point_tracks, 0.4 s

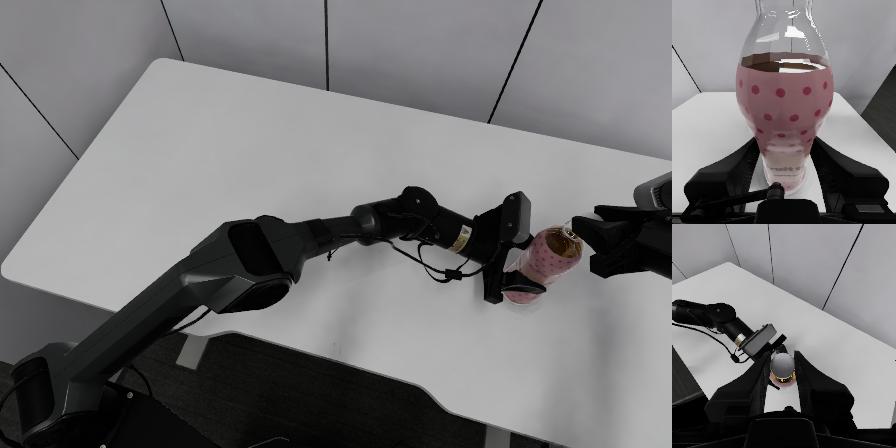R 314 -4 522, -33 -32 89, 91 -36 21, 28. L 311 69 665, 91 39 16, -27 83 -48, 61. Camera 696, 0 -50 -86
0: (700.6, 258.9, 0.415)
1: (578.0, 227.9, 0.517)
2: (609.1, 213.7, 0.527)
10: (469.9, 238.8, 0.646)
11: (534.9, 292.0, 0.646)
12: (537.4, 245.7, 0.685)

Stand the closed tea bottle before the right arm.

0: (688.1, 257.8, 0.430)
1: (580.2, 223.8, 0.535)
2: (592.7, 218.1, 0.539)
10: (470.3, 240.4, 0.648)
11: (535.4, 281.2, 0.659)
12: (536.4, 258.3, 0.678)
